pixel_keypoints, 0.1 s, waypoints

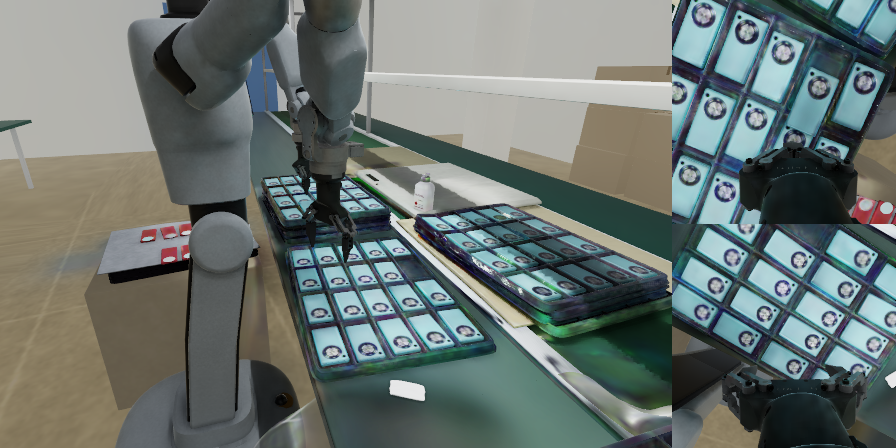R -16 67 847, 0 93 38, 70 27 -66, 102. L -105 -110 1359, 1 93 37, -74 26 -62, 0. Camera 523, 0 -93 -38

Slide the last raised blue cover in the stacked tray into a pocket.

R491469499474532503514560498 L467405497466456497472454497
